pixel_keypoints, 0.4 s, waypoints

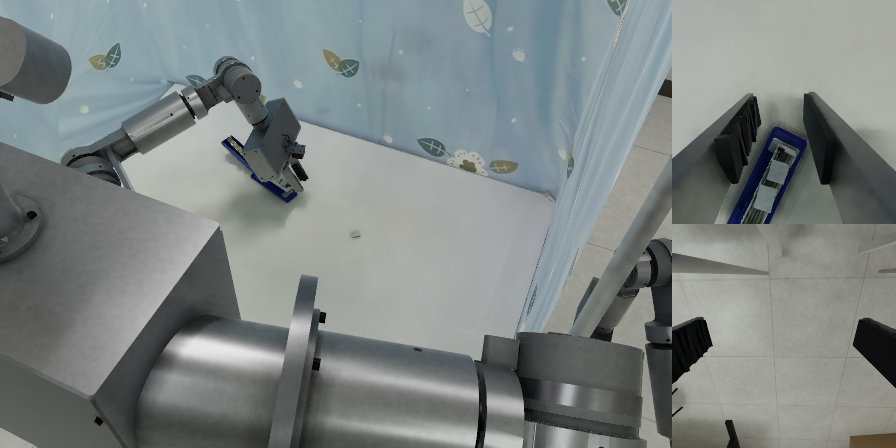R 380 253 1036, -1 66 75, 43 -67 60, 96. L -80 -94 1385, 42 66 63, -25 74 -62, 28. Camera 1065, 0 -64 -77

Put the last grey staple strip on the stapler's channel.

L482452455515504468510482465
